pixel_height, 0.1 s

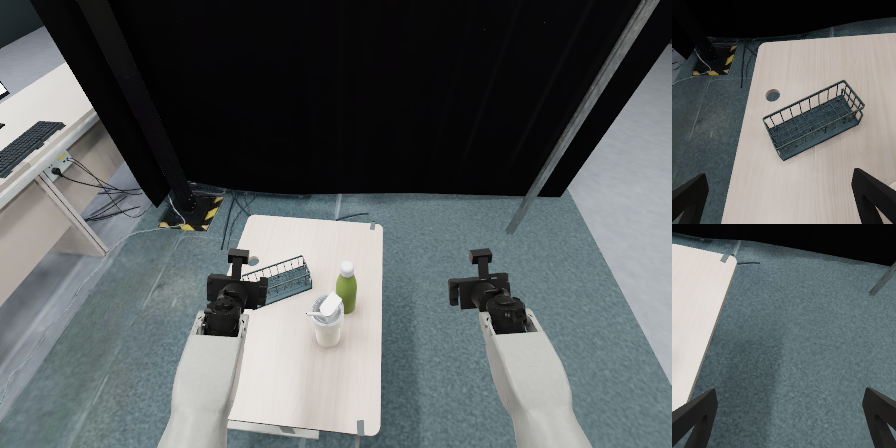R 340 726 447, 7 62 78, 99 -14 3, 89. L -235 718 445, -10 60 80, 99 17 0, 89. Base. Camera 1096, 0 75 66, 100 0 0

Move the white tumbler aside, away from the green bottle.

R470281370500500500499 L242280378500500500500 B508505494
